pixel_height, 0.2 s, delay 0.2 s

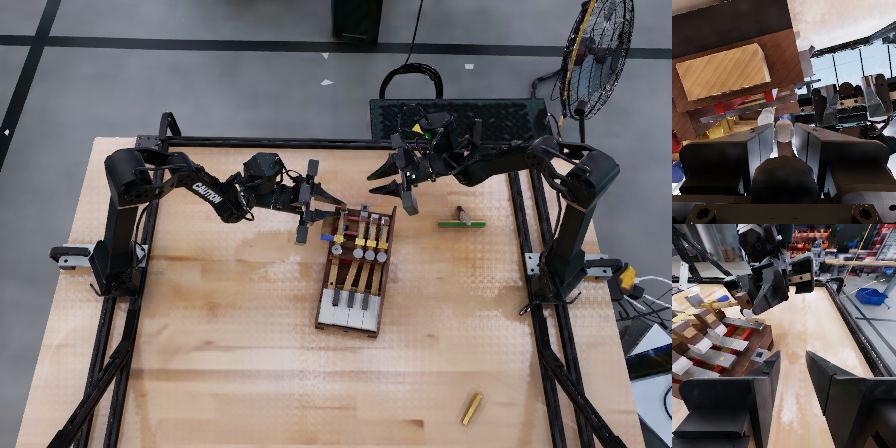R 103 957 540, -90 42 -8, -10 -2 99, 27. L 28 943 470, 98 18 -10, 14 -24 96, 15. Camera 1040, 2 91 42, 100 -2 0

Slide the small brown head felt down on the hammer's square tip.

R374184077496509510499 L340209097500500500485
